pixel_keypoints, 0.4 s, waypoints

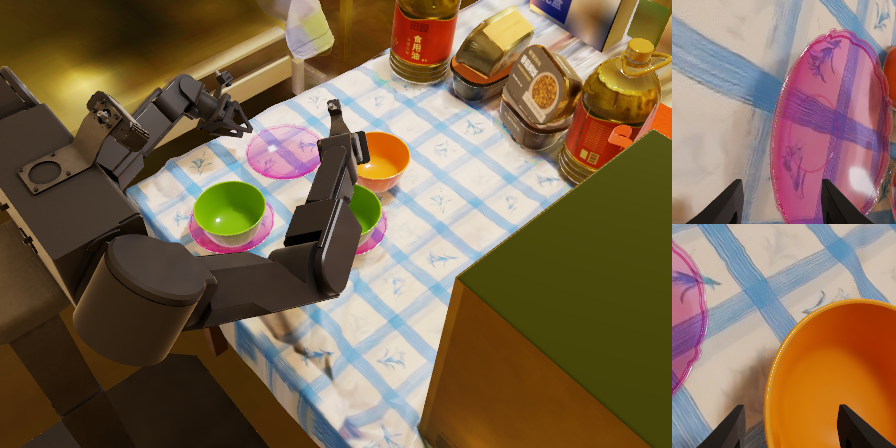R 26 -158 1512, 12 -9 99, 97 -19 -14, 45. L -214 -215 1601, 74 44 51, 62 -15 -77, 40. Camera 1169, 1 -63 -77

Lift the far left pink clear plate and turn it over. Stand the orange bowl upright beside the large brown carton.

R507401530496408528527398528 L378336515425373518414380511
